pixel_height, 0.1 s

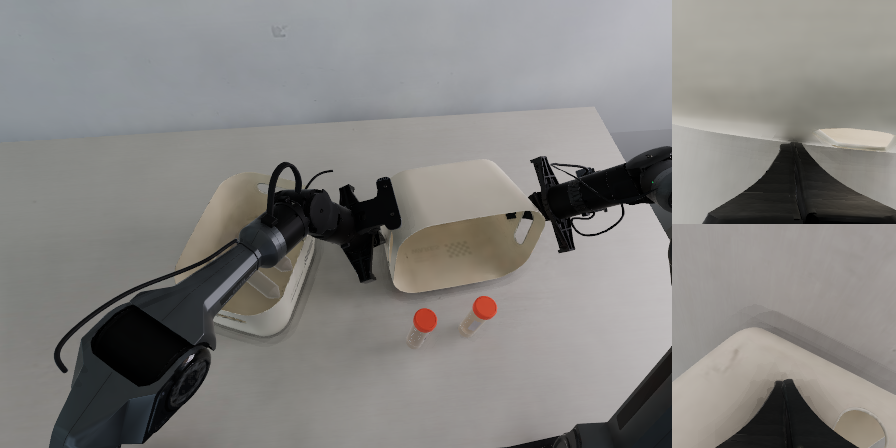R 328 650 418, -54 81 22, 23 39 -89, 0. L 71 649 364, 52 81 25, 19 18 -97, 0. Camera 733, 0 85 52, 100 0 0

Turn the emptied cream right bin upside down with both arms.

R522203095504506500500 L373233095496500499500
